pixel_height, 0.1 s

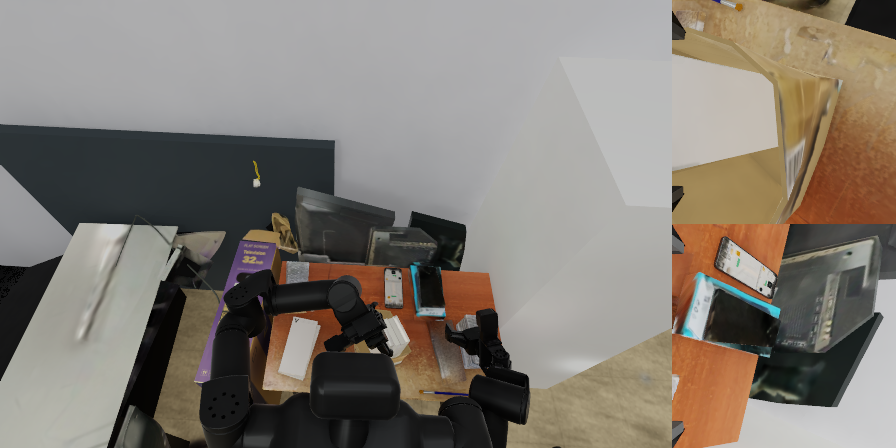R 388 1113 427, -13 56 82, 98 -6 20, 107. L 146 1149 386, 36 92 16, -38 -1 92, 99. Camera 1310, 1 82 57, 100 -1 0

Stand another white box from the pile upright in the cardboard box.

L381337170500500500499
